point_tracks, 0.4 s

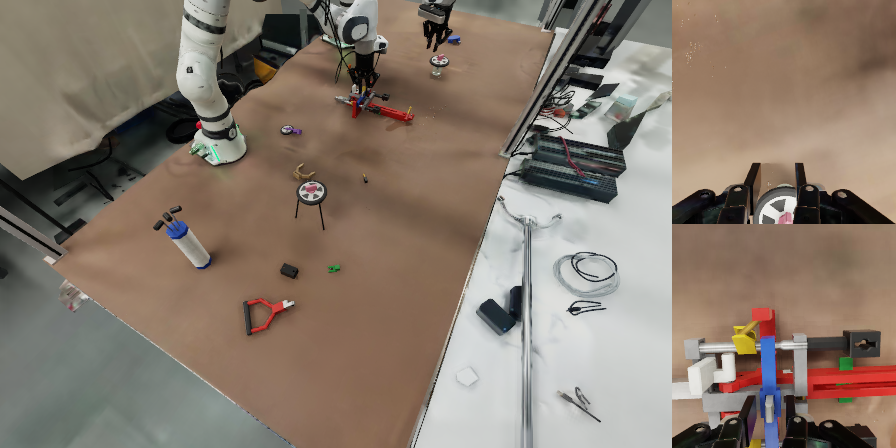R 121 -580 1334, 4 59 81, 89 35 -30, 29. L 430 -790 1359, -2 57 82, -70 -60 39, 31. Camera 852, -2 -57 -82
0: (364.5, 63.8, 1.238)
1: (358.5, 90.3, 1.342)
2: (368.8, 92.7, 1.327)
10: (440.5, 16.7, 1.260)
11: (427.6, 44.9, 1.369)
12: (437.0, 49.2, 1.349)

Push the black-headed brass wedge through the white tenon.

0: (365.1, 66.8, 1.166)
1: (360.1, 93.3, 1.275)
2: (367.7, 98.5, 1.251)
10: (433.2, 20.3, 1.276)
11: (413.8, 46.9, 1.366)
12: (423.8, 51.5, 1.370)
